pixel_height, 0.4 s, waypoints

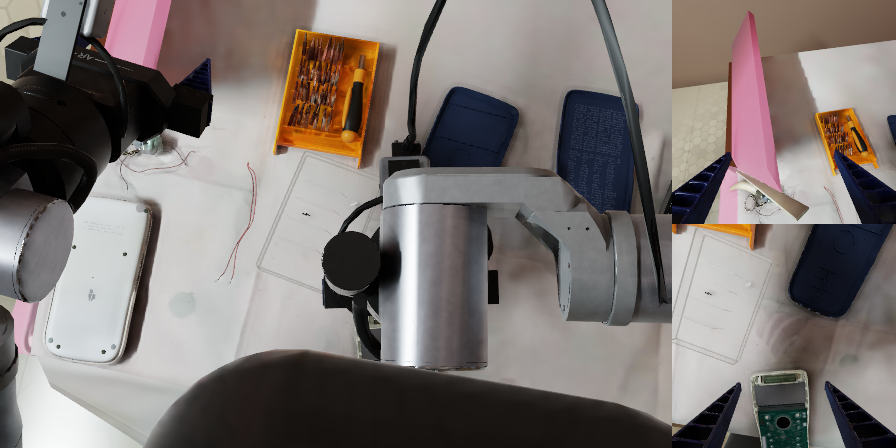R 64 786 154, -1 98 21, 100 0 3, 85. L -164 664 345, 26 58 77, 95 0 -31, 103. Camera 852, 0 96 27, 100 0 0

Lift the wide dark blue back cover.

R456176060505549499519
